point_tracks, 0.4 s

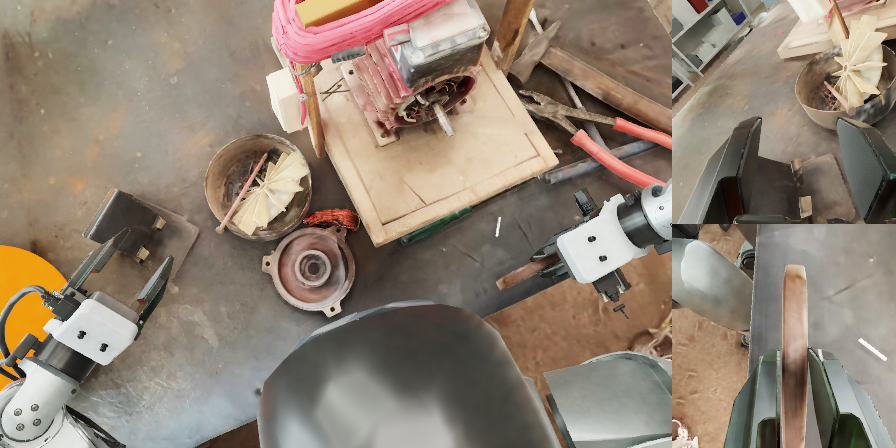R 236 44 627, -55 41 73, -43 -89 17, 14. L -188 28 547, 45 -78 43, 72 61 34, 44. Camera 670, 0 -19 -98
0: (646.3, 219.5, 0.540)
1: (552.3, 276.7, 0.624)
2: (537.3, 249.7, 0.630)
10: (64.5, 359.6, 0.495)
11: (171.8, 270.7, 0.558)
12: (117.8, 232.7, 0.536)

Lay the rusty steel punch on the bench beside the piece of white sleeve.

0: (640.2, 226.5, 0.551)
1: (545.7, 277.6, 0.636)
2: (537.0, 262.0, 0.640)
10: (72.6, 353.3, 0.499)
11: (180.8, 267.6, 0.559)
12: (130.0, 228.4, 0.536)
